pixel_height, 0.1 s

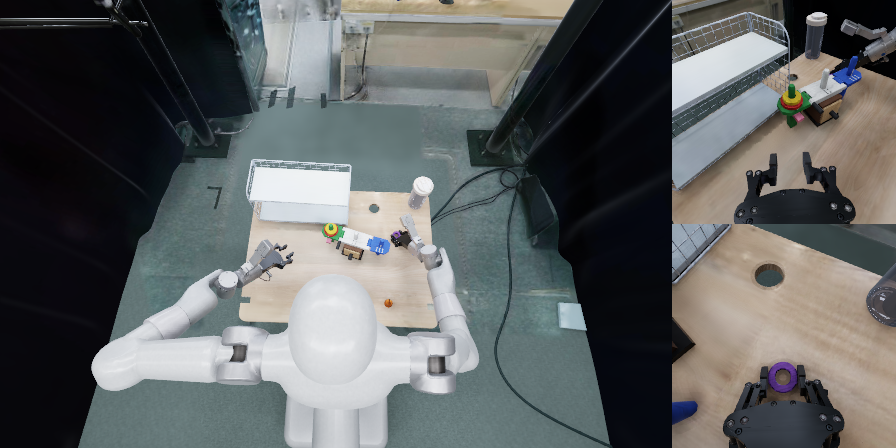R 258 1395 522, -33 71 62, 88 0 47, 35. L -188 1199 386, 64 47 60, 68 0 -73, 31. Camera 1415, -1 92 38, 100 1 0

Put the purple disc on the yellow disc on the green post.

R398234036500500500465 L287252216500500500501
